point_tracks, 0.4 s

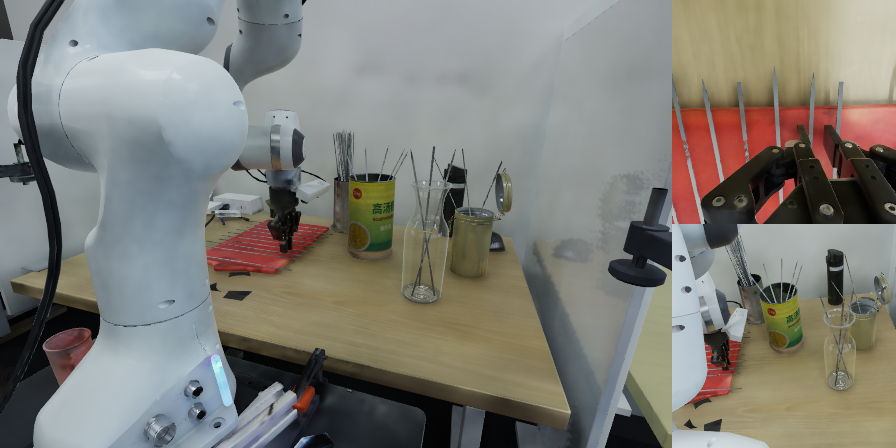R -134 61 943, 0 95 30, -38 28 -88, 20. Camera 386, 0 -95 -31
0: (284.3, 203.3, 0.906)
1: (290.1, 244.0, 0.961)
2: (282.6, 249.1, 0.925)

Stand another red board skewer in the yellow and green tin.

0: (284.2, 203.5, 0.907)
1: (290.1, 244.0, 0.962)
2: (282.7, 249.2, 0.926)
